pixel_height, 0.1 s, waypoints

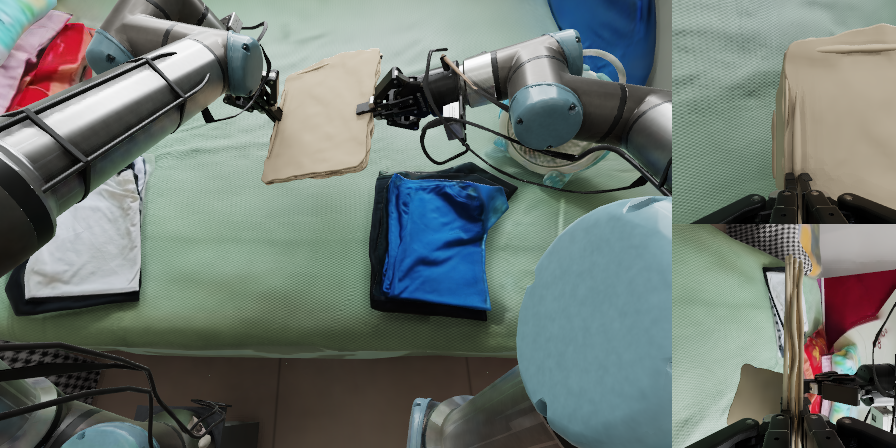R 45 508 477, -89 44 11, -44 -90 5, 9. L -128 568 529, 48 88 -5, 87 -48 -10, 5. Camera 814, -1 89 45, 100 1 0

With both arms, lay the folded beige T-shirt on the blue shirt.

R419129316500501500491 L319130255500501500495
